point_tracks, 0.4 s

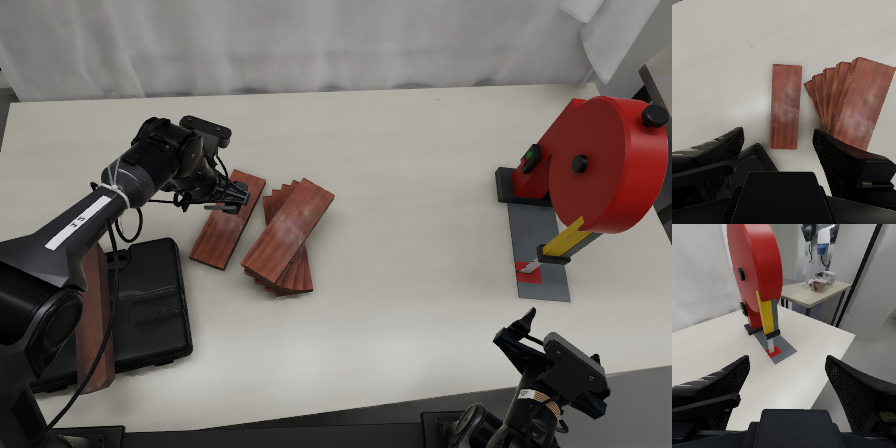R 332 171 707, 55 -48 69, 78 60 -20, 100. L -218 -50 819, -4 22 97, 95 32 -4, 91. Camera 869, 10 -44 -89
0: (539.5, 398.4, 0.625)
1: (525.6, 313.7, 0.719)
2: (596.1, 366.1, 0.695)
10: (191.1, 172.1, 0.702)
11: (239.5, 205.5, 0.817)
12: (178.9, 184.7, 0.821)

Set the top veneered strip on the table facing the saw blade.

0: (539.4, 398.4, 0.625)
1: (525.6, 313.7, 0.719)
2: (596.1, 366.0, 0.695)
10: (207.5, 177.7, 0.750)
11: (251.5, 209.2, 0.864)
12: (194.4, 188.7, 0.869)
